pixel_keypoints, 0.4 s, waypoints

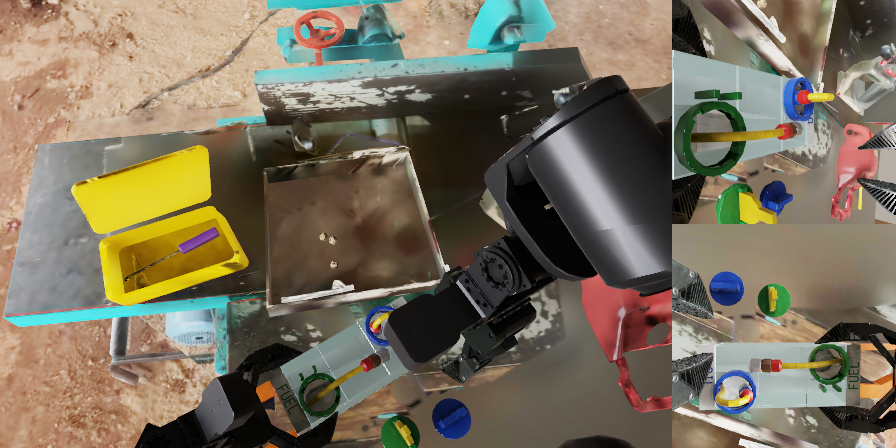R 123 154 614, -17 54 83, -51 -76 39, 34. L -14 221 706, 75 -15 65, 51 76 -41, 86. Camera 757, 0 -48 -88

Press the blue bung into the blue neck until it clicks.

R695707591648795552622738552 L419785499503766513479704490
